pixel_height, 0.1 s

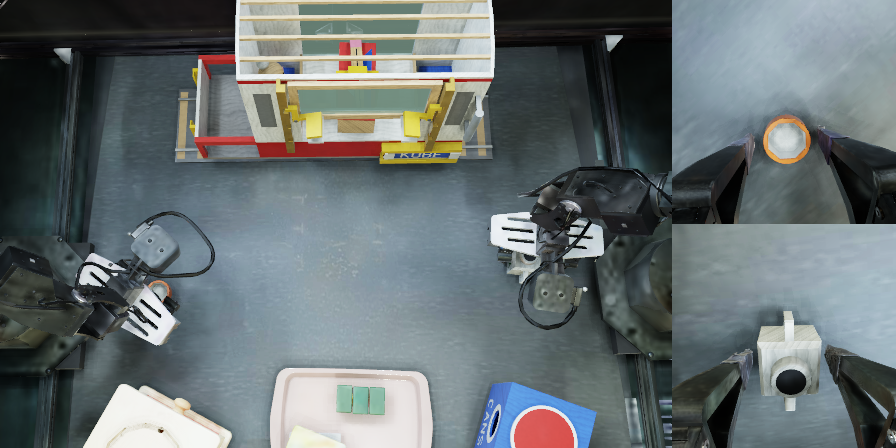R 284 953 205, -2 98 -18, -99 0 12, 54. L -263 959 152, 21 94 26, 79 0 -62, 51. Camera 976, 0 96 26, 100 0 0

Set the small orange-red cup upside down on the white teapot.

R525259023500500500497 L157295017500500500495
